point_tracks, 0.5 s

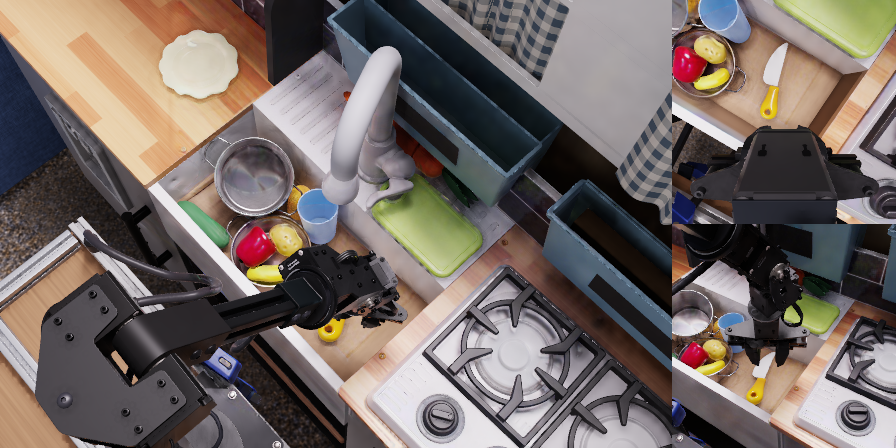R 18 88 847, 1 24 97, 96 26 -7, 23. Camera 844, 0 -40 -92
0: (355.9, 291.7, 0.730)
1: (333.6, 305.3, 0.848)
2: (374.7, 316.7, 0.845)

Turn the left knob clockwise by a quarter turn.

0: (386.0, 309.8, 0.716)
1: (356.5, 332.2, 0.831)
2: (398.7, 329.0, 0.832)
